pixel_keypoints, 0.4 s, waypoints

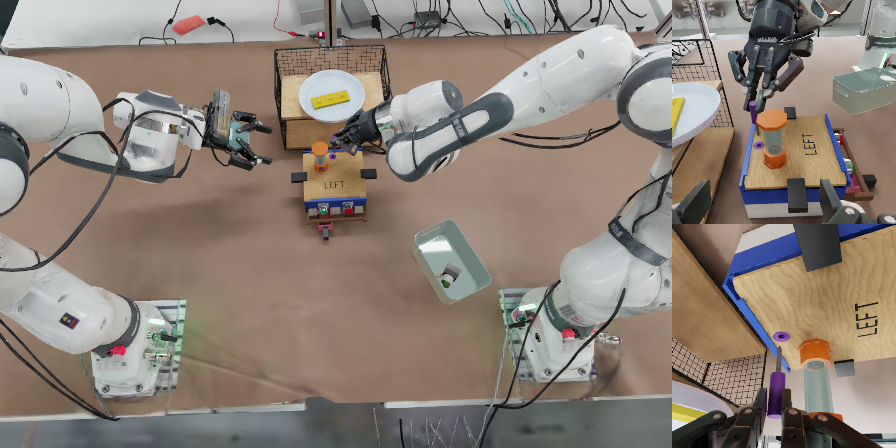R 0 -222 1055, -68 12 72, -26 88 -39, 14. L -164 -195 1018, 88 13 45, 6 92 -38, 83. Camera 1055, -1 -40 -91

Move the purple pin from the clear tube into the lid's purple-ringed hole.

R532359511500374507498383512 L389369501436410502436362500
